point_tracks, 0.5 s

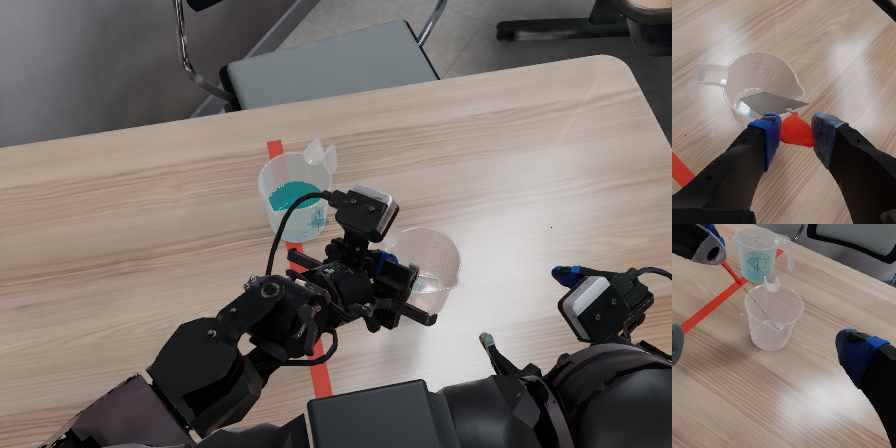R 181 80 842, -59 -44 67, 75 -60 26, 94. L 69 45 888, 57 -16 80, 79 34 -50, 19. Camera 953, 0 -54 -84
0: (622.5, 375.1, 0.761)
1: (480.6, 343.3, 0.827)
2: (561.9, 269.8, 0.857)
10: (335.7, 293.9, 0.792)
11: (418.8, 275.2, 0.878)
12: (387.0, 261.0, 0.898)

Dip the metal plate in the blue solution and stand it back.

0: (622.3, 375.0, 0.761)
1: (480.4, 343.2, 0.827)
2: (561.7, 269.7, 0.857)
10: (335.0, 296.3, 0.793)
11: (425.3, 280.4, 0.876)
12: (378.7, 259.4, 0.904)
